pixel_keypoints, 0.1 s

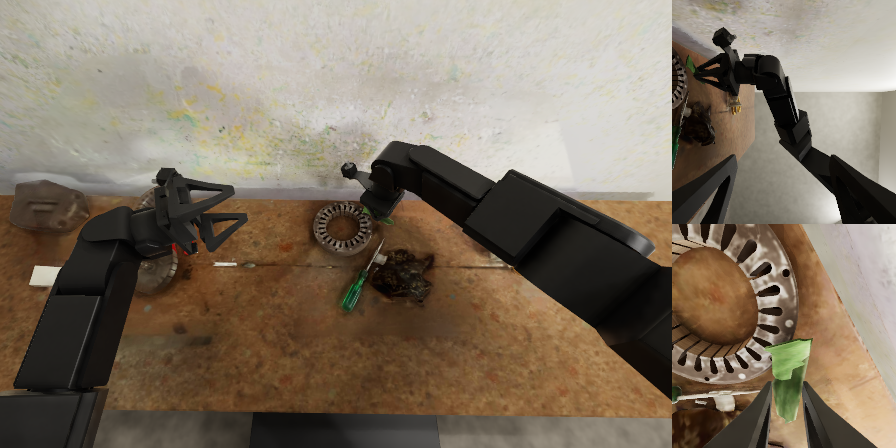R 100 -25 697, -2 51 86, 57 -70 43, 24. L -157 -27 459, 94 -30 17, 0 -49 -87, 73. Base. Camera 639, 0 -50 -87

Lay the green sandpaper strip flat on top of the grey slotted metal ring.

R541434511531491512538475507 L317509500390448505406495496 B500500500
